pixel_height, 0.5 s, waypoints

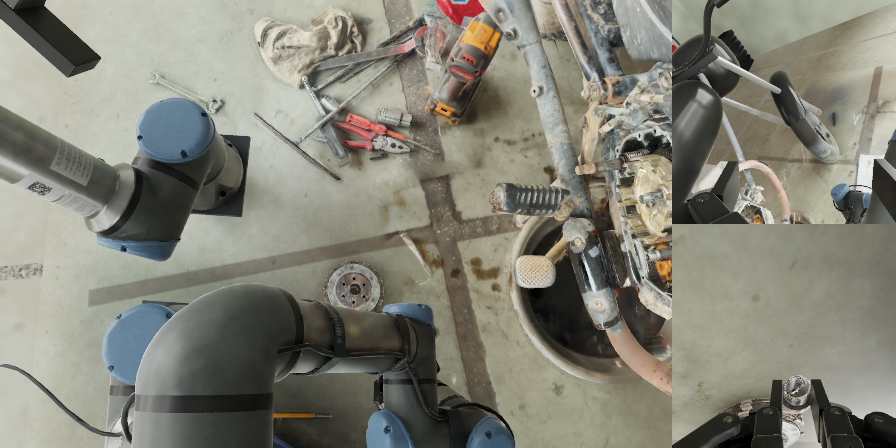R 93 1124 4, -38 85 35, -82 -14 -55, 21. L -133 243 94, 72 36 -60, -69 51 -52, 88. Camera 1193, 0 97 24, 100 0 0

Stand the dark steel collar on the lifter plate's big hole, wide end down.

R375330075436525481480 L032148950500500500500
